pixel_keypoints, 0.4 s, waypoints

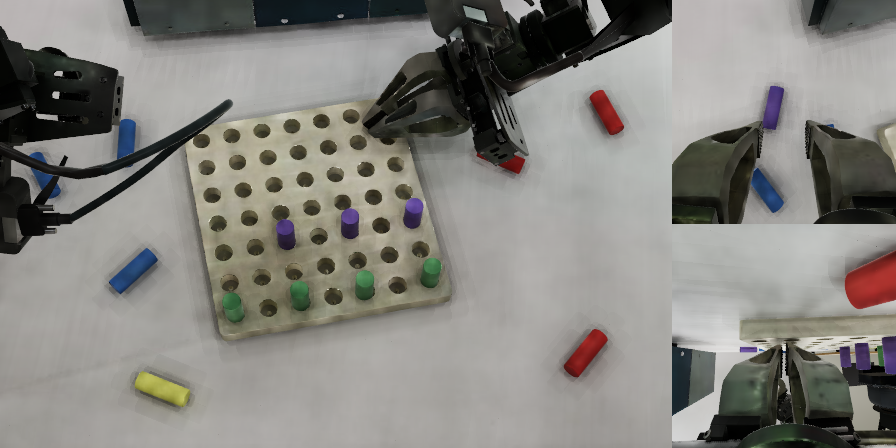R 37 -83 781, -82 38 43, 18 88 -44, 2. L -219 -103 765, 8 -8 99, 99 12 -7, 31. Camera 702, 0 -42 -91

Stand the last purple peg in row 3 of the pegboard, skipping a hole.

R669271511542360512546384515 L161289509260312506197295508
